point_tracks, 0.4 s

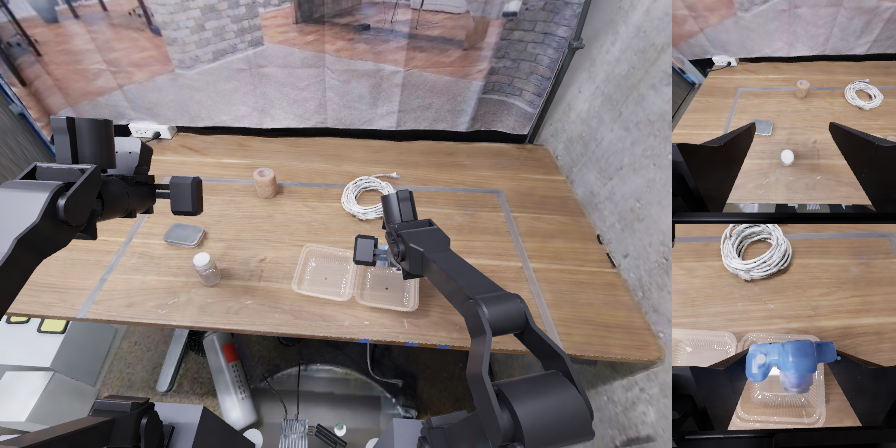R 135 73 736, 7 14 99, 99 10 -9, 78. L -303 -59 593, 5 -18 98, 100 5 -4, 86. Camera 702, 0 -65 -76
0: (403.0, 253.6, 0.618)
1: (374.3, 254.1, 0.741)
2: (418.5, 258.9, 0.732)
10: (121.2, 197.5, 0.475)
11: (196.3, 192.3, 0.591)
12: (138.8, 189.9, 0.595)

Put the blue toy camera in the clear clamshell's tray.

0: (392.9, 266.0, 0.614)
1: (374.6, 265.4, 0.735)
2: (400.5, 268.4, 0.730)
10: (121.3, 197.8, 0.475)
11: (196.3, 192.4, 0.591)
12: (138.8, 189.9, 0.595)
